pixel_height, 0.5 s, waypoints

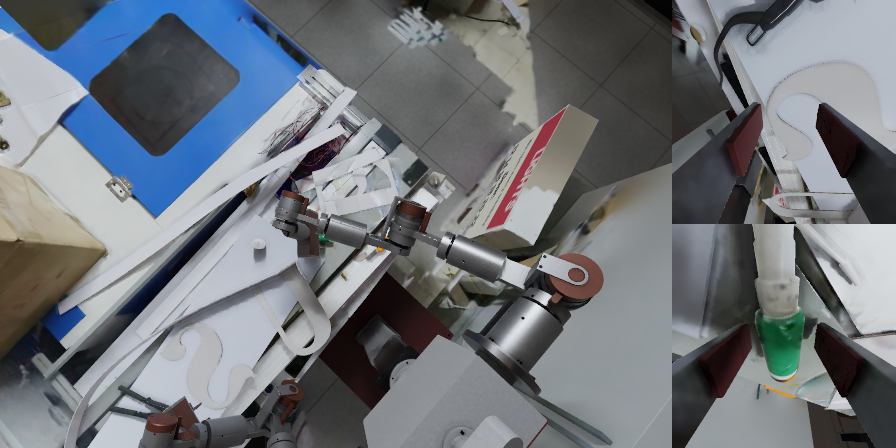R -54 1251 149, 30 95 0, -4 1 100, 51. L -413 1168 -403, 0 100 0, -56 0 83, 44. Camera 1271, 0 99 16, 100 0 0

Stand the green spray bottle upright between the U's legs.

R321238021500499500449 L201414104500500500501
